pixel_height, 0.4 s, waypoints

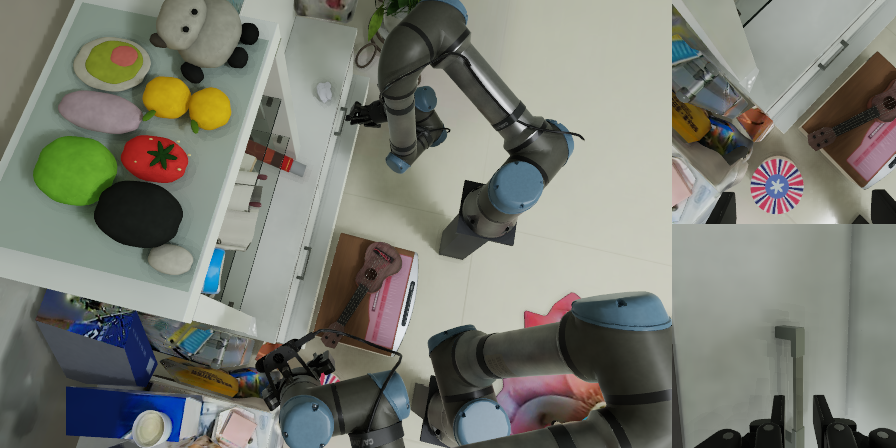R 53 1445 774, -69 71 16, 69 71 -16, 22. L -79 1014 -30, -12 96 24, 85 -2 52, 87. Camera 1658, 0 96 27, 100 0 0

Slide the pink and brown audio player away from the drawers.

R351120213500500500500 L330334512496579485500
